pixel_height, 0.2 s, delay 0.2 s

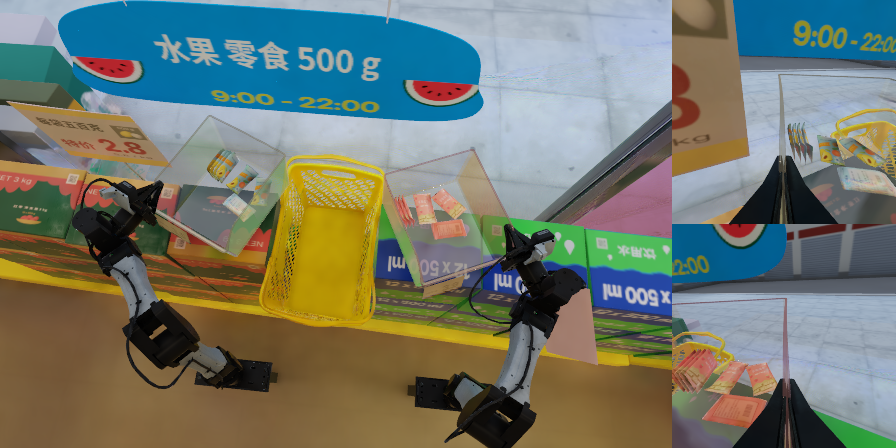R 407 986 349, -32 6 94, 94 7 32, 3. L -462 986 470, 54 5 84, 84 -9 -53, 3. Camera 1408, -1 94 35, 100 1 0

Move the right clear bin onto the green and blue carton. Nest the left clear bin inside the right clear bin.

R509230426501498501497 L158186434503502502497
